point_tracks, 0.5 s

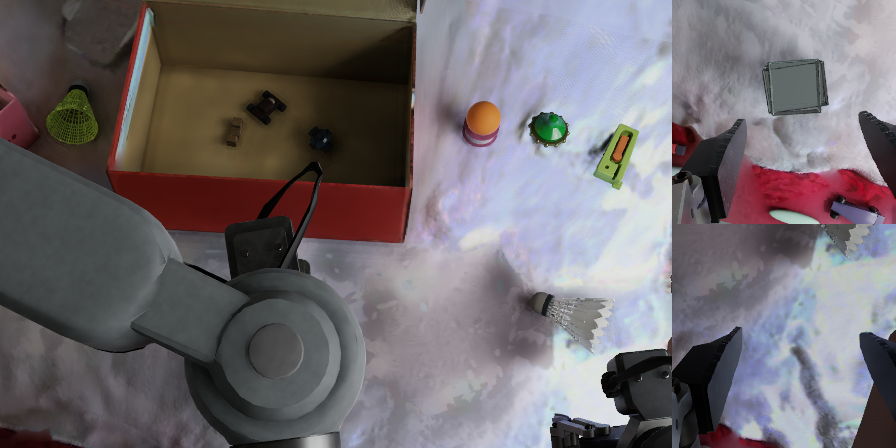R 224 167 798, -5 0 100, 99 -11 5, 65. L -38 131 774, -2 23 97, 99 -12 5, 60. Camera 975, 0 -42 -91
0: (649.8, 452.5, 0.678)
1: (547.3, 423.6, 0.796)
2: (643.5, 412.1, 0.800)
10: (286.1, 368.8, 0.658)
11: (337.9, 373.9, 0.776)
12: (242.4, 386.1, 0.772)

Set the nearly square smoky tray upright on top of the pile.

done
